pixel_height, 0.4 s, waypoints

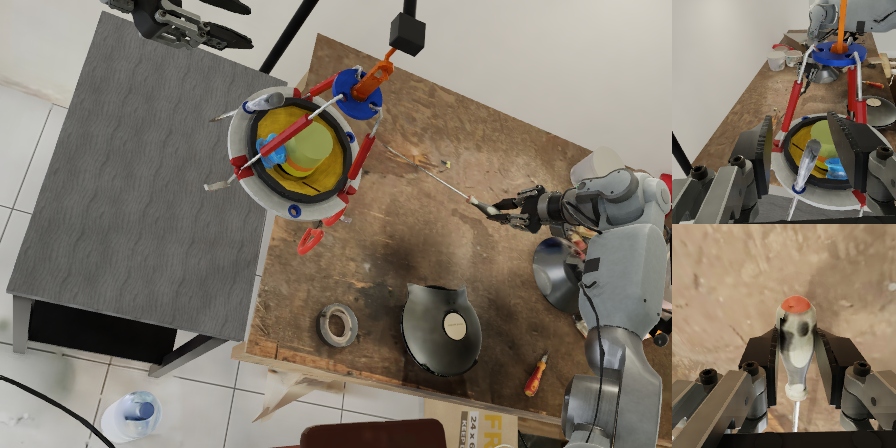R 790 879 457, -18 95 25, -37 17 -91, 25. L 146 515 421, 95 29 14, 14 1 -99, 36. Camera 926, 42 84 35, 90 -44 0

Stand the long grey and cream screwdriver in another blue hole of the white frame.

R495186106519459480475 L243027411500500500501
